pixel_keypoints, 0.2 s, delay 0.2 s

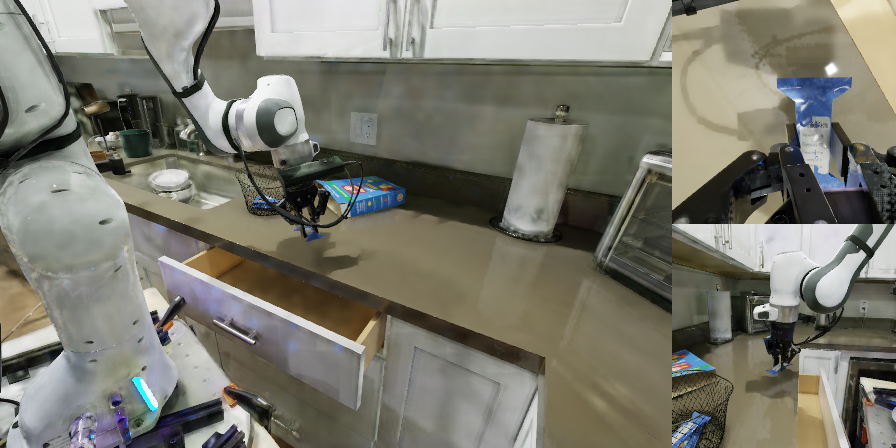R -66 16 796, 17 90 41, -88 33 -36, 27. Camera 430, 2 -90 -44

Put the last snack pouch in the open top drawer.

R411434540432501512424503539
